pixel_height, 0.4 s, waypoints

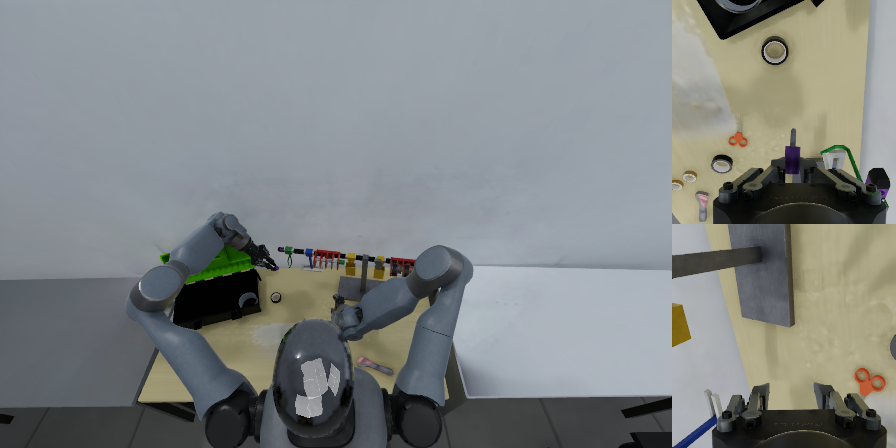R -45 1088 549, -26 74 62, -18 60 -78, 46. L -289 988 661, 49 87 -4, 17 -5 98, 15. Camera 1242, -2 74 68, 100 3 0

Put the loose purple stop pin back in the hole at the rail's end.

R333302154500500499502 L274256297498481471485
